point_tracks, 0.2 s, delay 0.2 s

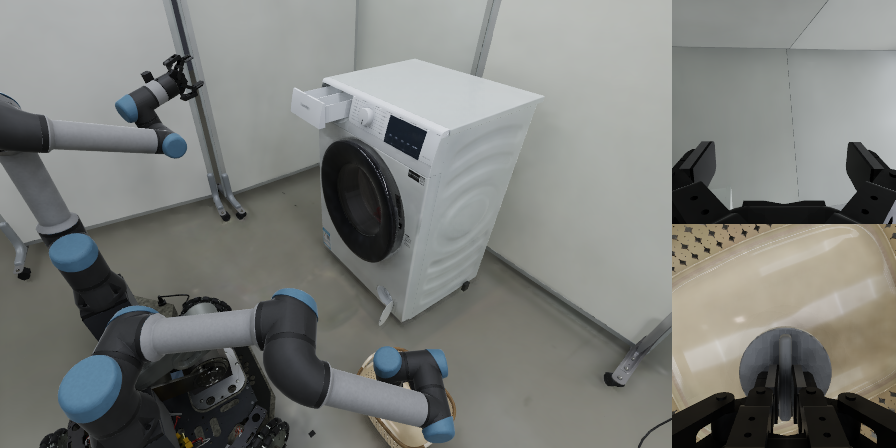R 184 579 1114, 17 74 65, 21 62 -76, 8. L -501 -550 1236, 58 -66 48, -12 -65 -75, 84. Camera 1245, 0 -78 -63
0: (390.7, 387.5, 1.036)
1: (391.7, 399.3, 1.125)
2: (394.6, 408.1, 1.103)
10: (168.8, 86.0, 1.179)
11: (189.6, 55.5, 1.197)
12: (202.0, 84.1, 1.275)

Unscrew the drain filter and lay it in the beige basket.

0: (390.8, 387.2, 1.037)
1: (390.7, 396.1, 1.132)
2: (395.7, 410.9, 1.097)
10: (168.8, 86.0, 1.178)
11: (189.5, 55.5, 1.197)
12: (201.9, 84.1, 1.275)
